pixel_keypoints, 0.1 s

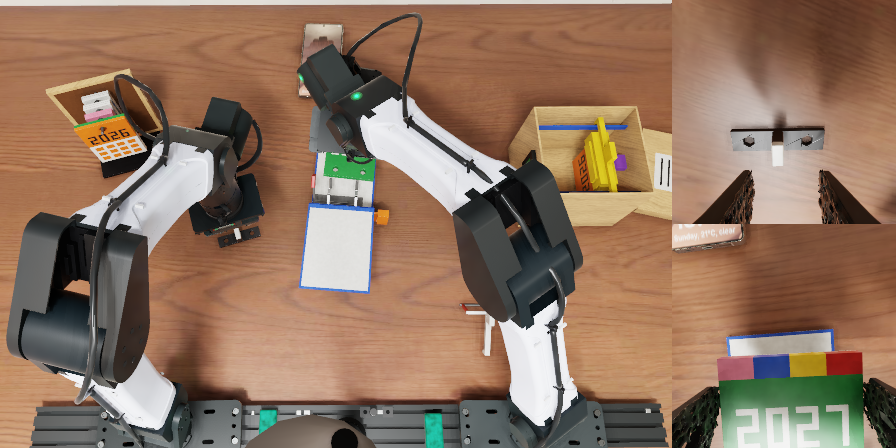R 27 -138 900, 1 -6 100, 99 11 0, 80. L -157 -4 875, 3 32 95, 96 -29 7, 33. Camera 883, 0 -34 -94

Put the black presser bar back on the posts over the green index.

R515367517498374516534379514 L385460509414498508385510506
